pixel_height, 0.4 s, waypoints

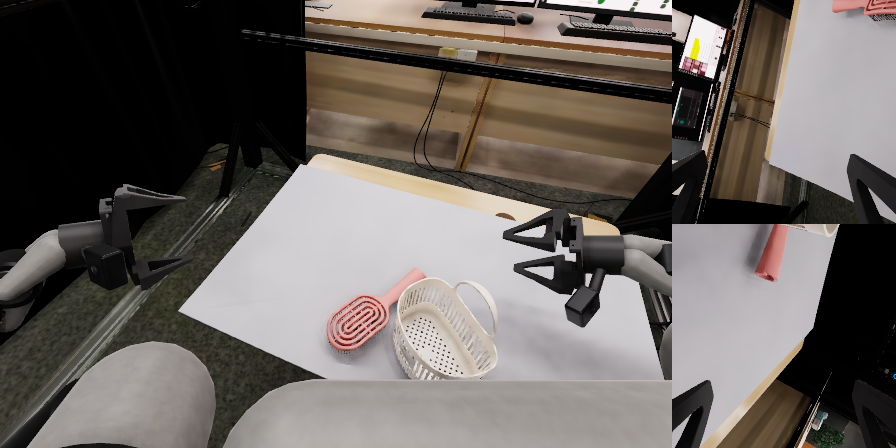R 299 429 349, -77 47 43, -50 -87 6, 89. L -228 356 330, 84 27 47, -3 89 -46, 89. Base. Camera 559, 0 72 69, 100 0 0

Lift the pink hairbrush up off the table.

R476247098455499481500 L206224209506519488500 B500500500
